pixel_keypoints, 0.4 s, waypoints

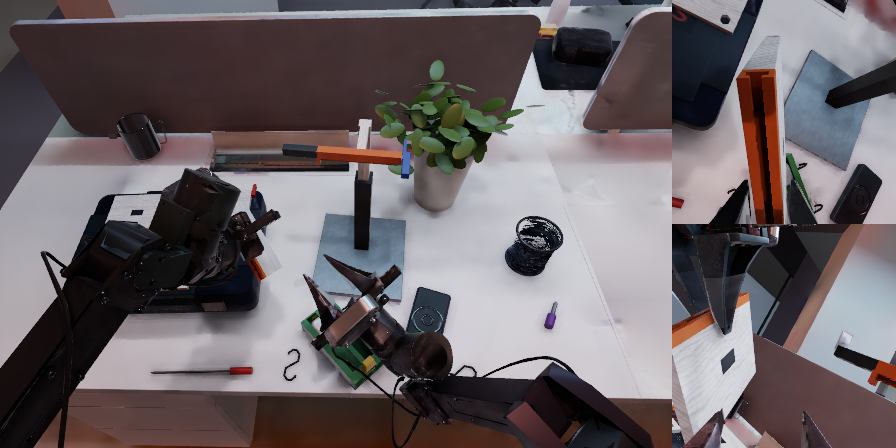R -24 68 636, -70 -71 0, 71 -70 -9, 36. L -134 26 623, 12 -4 99, 86 -50 -13, 11. Camera 815, -3 -61 -79

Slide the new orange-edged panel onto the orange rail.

R541656500470591500498549500 L391520471425501478415514476
